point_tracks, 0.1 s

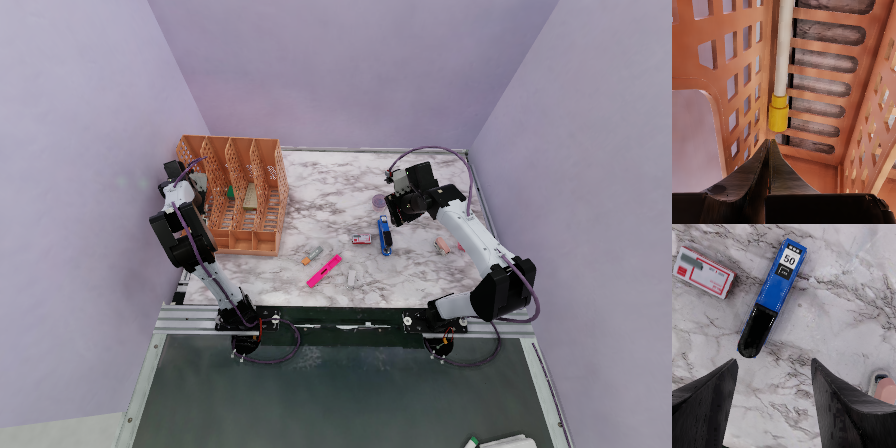R 206 -23 906, -28 3 96, 87 -42 26, 51. L -511 -31 1015, -26 16 95, 96 10 25, 0. Camera 939, 2 -50 -86
0: (419.6, 214.5, 0.791)
1: (390.0, 221.4, 0.897)
2: (407.5, 212.4, 0.916)
10: (189.1, 208.5, 0.901)
11: (200.0, 215.9, 1.017)
12: (194.1, 215.3, 1.013)

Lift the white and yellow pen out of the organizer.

10: (187.2, 210.4, 0.906)
11: (196.8, 218.2, 1.021)
12: (190.9, 217.4, 1.015)
